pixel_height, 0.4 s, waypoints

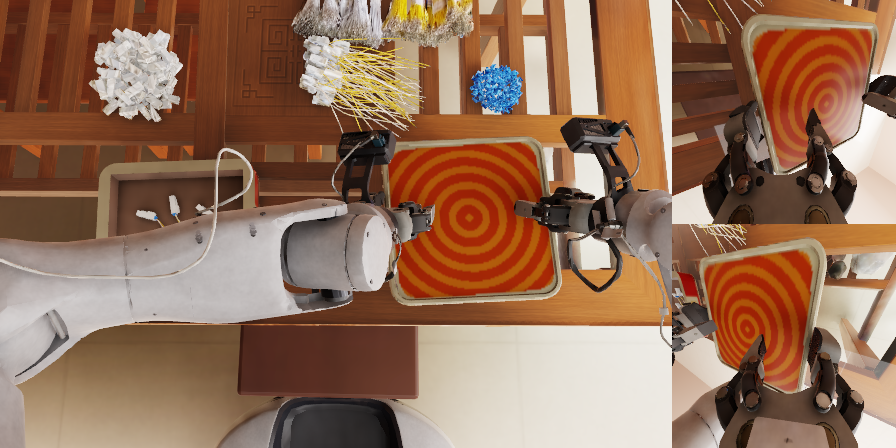R 283 783 193, -43 84 34, 90 41 13, 62. L 98 785 185, 41 83 37, 91 -41 -7, 62. Camera 878, 0 98 21, 100 0 0

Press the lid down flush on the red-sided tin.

R439212095501497502498 L320217096500501498499
